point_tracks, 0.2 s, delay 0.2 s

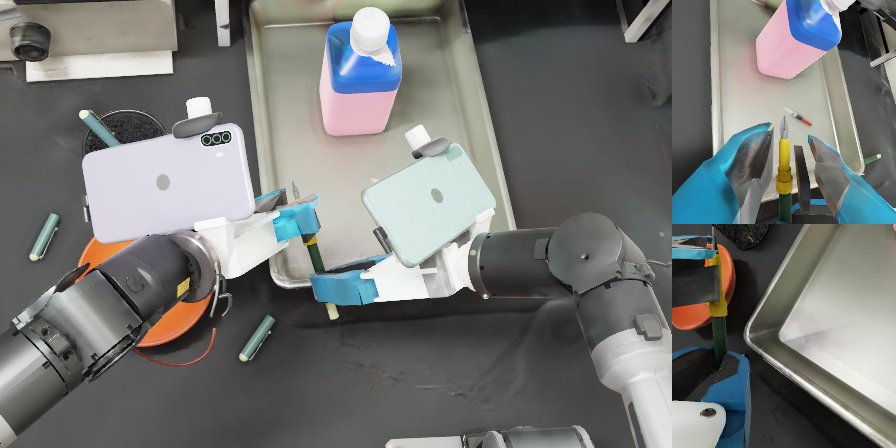R -9 62 790, -69 7 72, 66 -34 67, 9. L -40 -16 771, 38 -32 87, 88 -16 -45, 6. Camera 866, 9 -36 -93
0: (414.6, 282.1, 0.704)
1: (317.7, 288.7, 0.780)
2: (336.3, 277.7, 0.800)
10: (238.9, 249.0, 0.667)
11: (307.6, 206.2, 0.765)
12: (285.8, 210.5, 0.777)

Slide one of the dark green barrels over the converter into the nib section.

0: (415.0, 281.3, 0.704)
1: (321.0, 286.0, 0.784)
2: (333.7, 278.5, 0.797)
10: (245.6, 267.2, 0.671)
11: (310.8, 223.2, 0.770)
12: (294.2, 226.3, 0.779)
